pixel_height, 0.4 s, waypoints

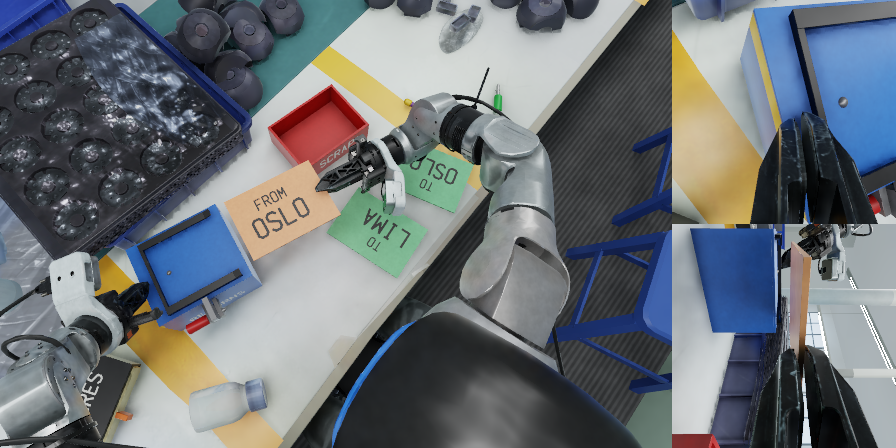R -21 583 244, -87 -1 -50, 1 -100 1, 3. L -268 590 93, 11 79 60, 92 -32 25, 0. Camera 690, 0 95 31, 100 0 0

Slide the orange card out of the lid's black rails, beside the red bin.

R325189103500516496497 L147295090496499498500
